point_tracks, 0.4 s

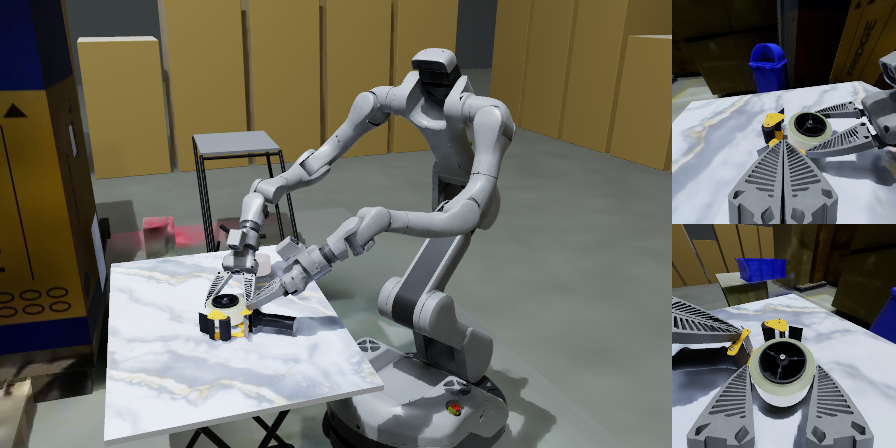R -300 229 1691, -17 83 -53, -98 -7 20, 111. L -225 214 1612, -82 55 14, -7 -33 94, 0. Base. Camera 835, 0 -94 -34
0: (238.4, 269.0, 1.754)
1: (249.9, 309.0, 1.678)
2: (205.5, 304.5, 1.704)
10: (287.7, 280.6, 1.595)
11: (251.1, 303.5, 1.621)
12: (250.6, 306.9, 1.602)
base: (0.000, 0.000, 0.000)

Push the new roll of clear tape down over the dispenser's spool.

0: (238.5, 270.4, 1.755)
1: (246.9, 310.2, 1.681)
2: (208.6, 306.3, 1.704)
10: (287.9, 281.0, 1.596)
11: (251.5, 304.1, 1.622)
12: (251.1, 307.6, 1.603)
